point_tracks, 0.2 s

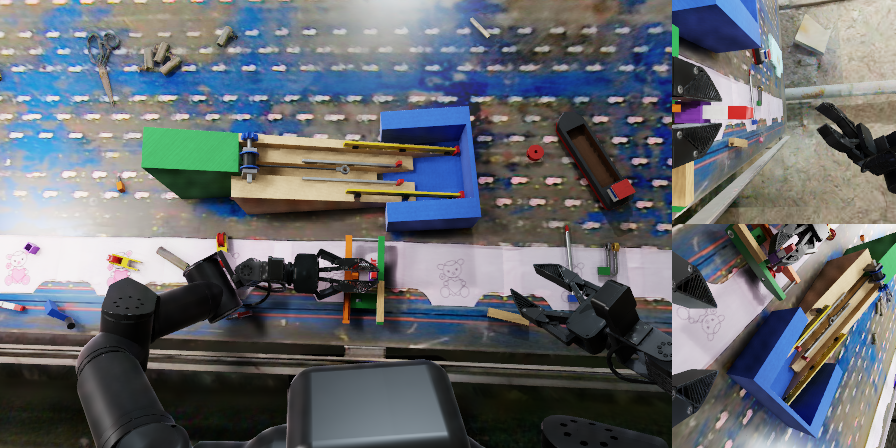R 337 103 880, -49 -37 79, 72 -69 12, 56. L 75 106 1020, 100 3 -3, -3 99 -15, 19. Camera 1102, -7 -24 -97
0: (587.3, 317.7, 0.784)
1: (512.6, 297.8, 0.875)
2: (541.4, 267.6, 0.884)
10: (314.2, 274.2, 1.024)
11: (372.6, 285.8, 1.017)
12: (373.0, 266.5, 1.023)

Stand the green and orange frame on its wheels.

0: (587.3, 317.6, 0.785)
1: (512.4, 297.9, 0.875)
2: (541.5, 267.4, 0.885)
10: (316.6, 275.9, 1.030)
11: (374.9, 282.3, 1.020)
12: (374.9, 270.5, 1.024)
